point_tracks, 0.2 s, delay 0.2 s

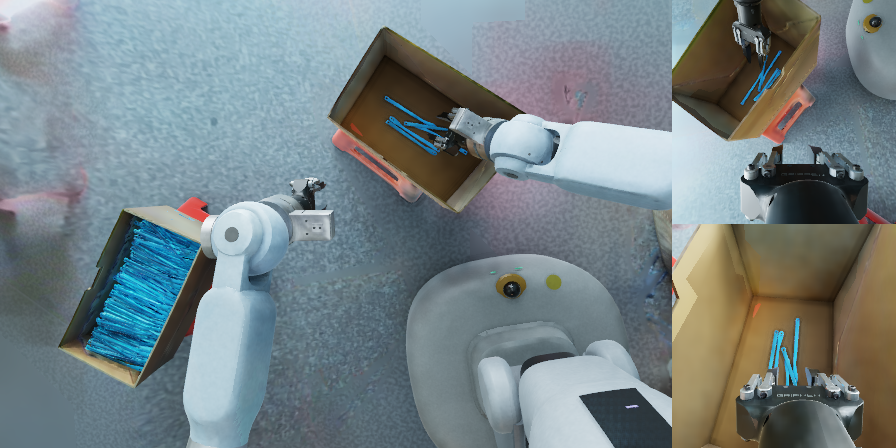R 211 -210 1074, -30 -29 91, 45 -88 -14, 39. L -23 -53 915, 29 -24 92, 5 97 24, 36. Camera 1515, -10 11 -99
0: (463.9, 133.5, 0.965)
1: (427.7, 138.7, 1.078)
2: (441.0, 113.7, 1.070)
10: (299.8, 209.4, 0.804)
11: (324.3, 210.0, 0.922)
12: (322.6, 180.2, 0.909)

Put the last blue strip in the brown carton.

0: (469.3, 134.2, 0.938)
1: (431.0, 139.9, 1.050)
2: (444.6, 113.8, 1.043)
10: (299.6, 209.6, 0.805)
11: (324.2, 210.4, 0.922)
12: (322.5, 180.2, 0.909)
